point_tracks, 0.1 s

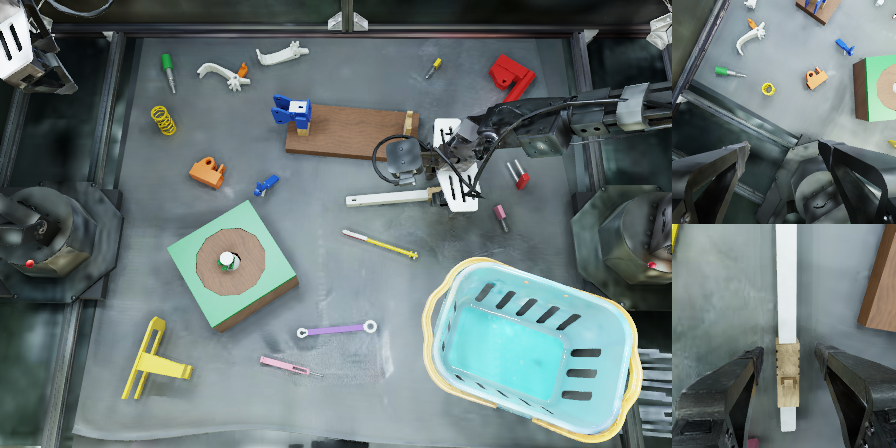R 160 -56 896, -23 32 92, -9 -95 31, 38. L -352 -201 686, 25 20 95, 46 83 -30, 61. Camera 862, -2 -32 -95
0: (464.5, 159.2, 0.786)
1: (434.7, 206.5, 0.887)
2: (429.5, 174.1, 0.905)
10: (-22.6, 12.0, 0.572)
11: (70.2, 90.1, 0.674)
12: (50.4, 42.7, 0.698)

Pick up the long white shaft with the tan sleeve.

0: (461.9, 162.4, 0.794)
1: (432.7, 208.5, 0.896)
2: (427.6, 177.1, 0.913)
10: (-22.7, 12.1, 0.572)
11: (70.3, 90.3, 0.674)
12: (50.2, 42.5, 0.698)
